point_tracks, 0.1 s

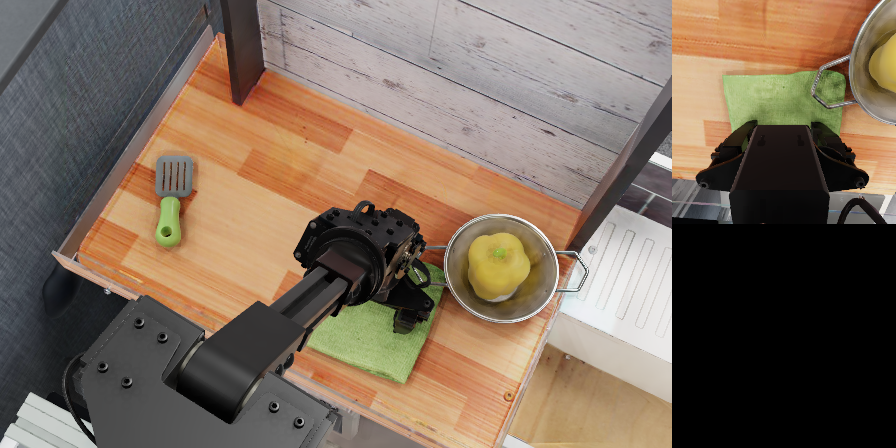R 29 69 775, -2 37 93, 93 34 -12, 50. Camera 766, 0 -36 -93
0: (379.2, 257.7, 0.663)
1: (332.2, 290.7, 0.779)
2: (409.4, 319.8, 0.770)

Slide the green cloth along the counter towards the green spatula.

0: (349.4, 245.6, 0.670)
1: (306.2, 280.6, 0.785)
2: (383.6, 309.8, 0.777)
